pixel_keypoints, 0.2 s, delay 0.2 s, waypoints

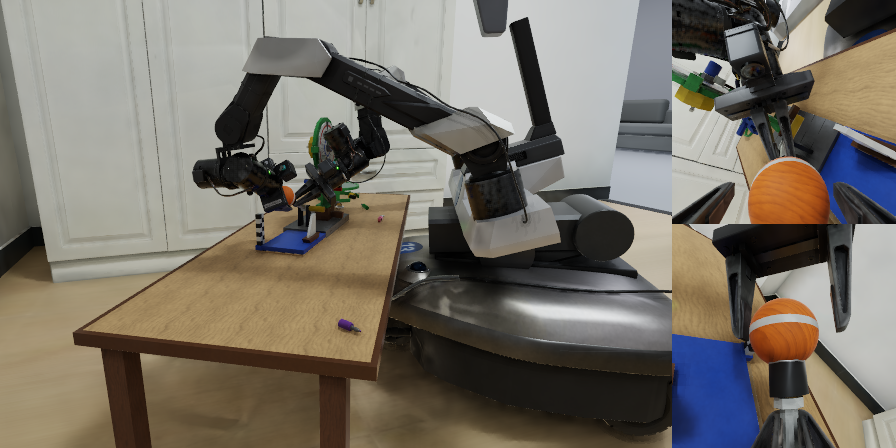R -96 -56 1028, -81 56 -17, -58 -75 32, 11. L -117 -67 964, 31 19 93, 34 89 -29, 67. Camera 600, 0 -97 -25

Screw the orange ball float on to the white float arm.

R501425500463470501458460498 L421436499453486498440431500
